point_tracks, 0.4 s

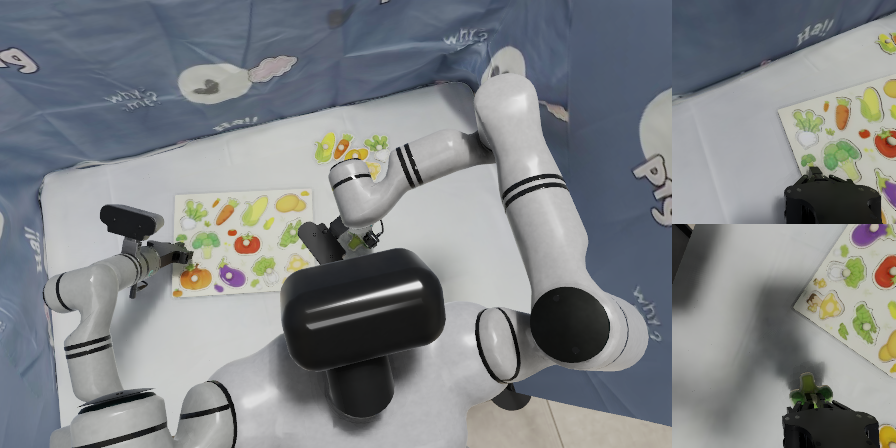R 52 18 929, 9 20 98, -63 -75 21, 12. L -331 48 957, 11 -14 98, 96 27 -7, 0. Camera 950, 0 -27 -96
0: (359.2, 220.5, 0.812)
1: (366.3, 238.8, 0.925)
2: (356.3, 226.9, 0.932)
10: (150.2, 259.2, 0.838)
11: (184.0, 248.2, 0.956)
12: (175.0, 245.6, 0.957)

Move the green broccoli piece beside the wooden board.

0: (348.5, 227.8, 0.809)
1: (354.5, 240.7, 0.926)
2: (346.4, 235.4, 0.929)
10: (150.7, 259.9, 0.840)
11: (185.0, 249.5, 0.957)
12: (174.9, 246.6, 0.959)
